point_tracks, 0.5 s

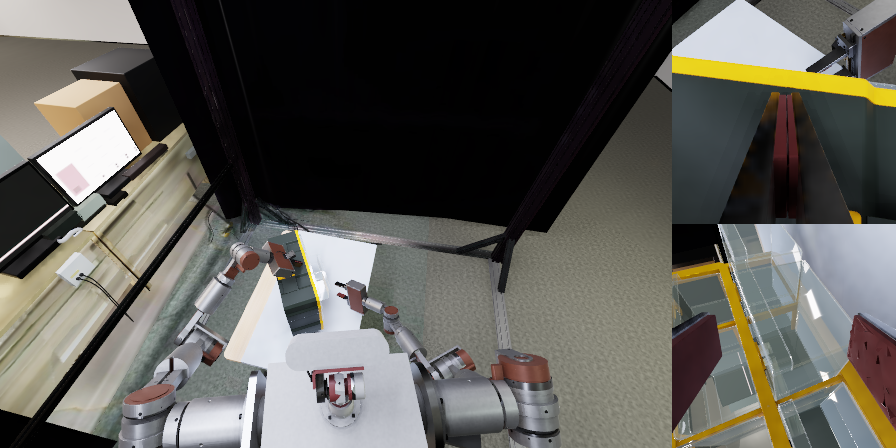R 14 321 1451, -75 -19 63, 15 88 44, 60. L -160 174 1277, 64 26 73, 44 65 -62, 0. Camera 1387, -3 -67 -74
0: (358.4, 297.8, 1.375)
1: (337.6, 282.9, 1.433)
2: (340.0, 295.6, 1.468)
10: (277.4, 259.4, 1.190)
11: (299.9, 265.8, 1.271)
12: (298.2, 262.4, 1.284)

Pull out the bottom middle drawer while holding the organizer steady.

0: (359.4, 298.1, 1.372)
1: (338.5, 283.1, 1.429)
2: (340.9, 295.9, 1.465)
10: (277.5, 259.6, 1.191)
11: (299.8, 266.2, 1.272)
12: (298.1, 262.8, 1.285)
